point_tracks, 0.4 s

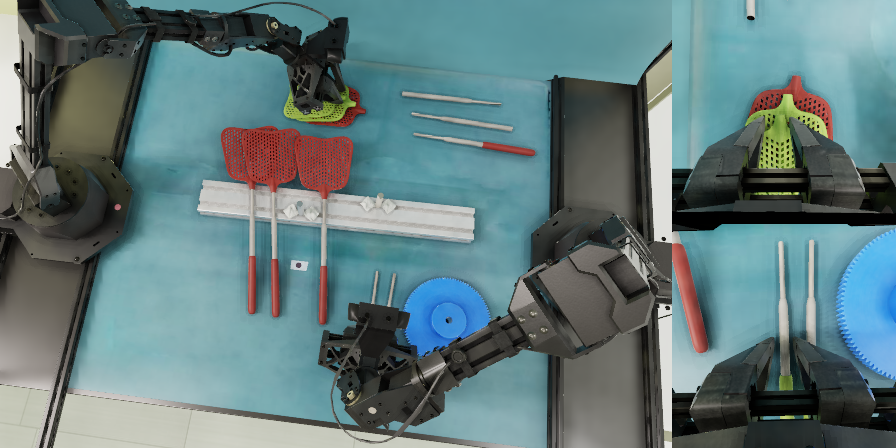R 57 184 867, 9 -31 95, 99 16 -4, 19. L 8 -255 988, 63 32 71, -14 94 -30, 20. Camera 897, 1 -29 -96
0: (366.5, 371.7, 0.754)
1: (357.9, 329.1, 0.868)
2: (380.0, 332.9, 0.866)
10: (298.1, 60.1, 0.903)
11: (338.4, 102.6, 0.982)
12: (341.2, 85.0, 0.994)

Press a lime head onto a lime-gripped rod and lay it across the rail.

0: (366.4, 371.7, 0.754)
1: (363.2, 330.0, 0.868)
2: (374.7, 332.0, 0.867)
10: (298.7, 60.2, 0.902)
11: (339.3, 98.5, 0.985)
12: (340.7, 89.7, 0.991)
